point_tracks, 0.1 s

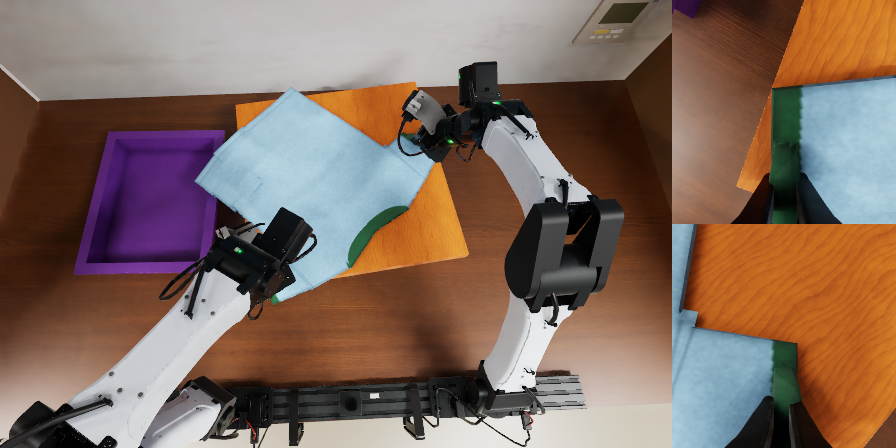R 178 -187 796, -42 -8 91, 57 -80 19, 9. L -141 105 683, -20 17 97, 86 -45 26, 11. Camera 794, 0 -36 -93
0: (456.2, 130.6, 0.688)
1: (413.5, 143.9, 0.794)
2: (420.5, 134.0, 0.799)
10: (260.8, 278.3, 0.567)
11: (268.4, 275.8, 0.687)
12: (253.3, 283.9, 0.679)

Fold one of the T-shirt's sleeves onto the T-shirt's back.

0: (454.9, 133.3, 0.695)
1: (413.9, 145.6, 0.802)
2: (418.7, 138.9, 0.806)
10: (263.3, 279.1, 0.577)
11: (266.2, 280.1, 0.695)
12: (256.6, 284.9, 0.689)
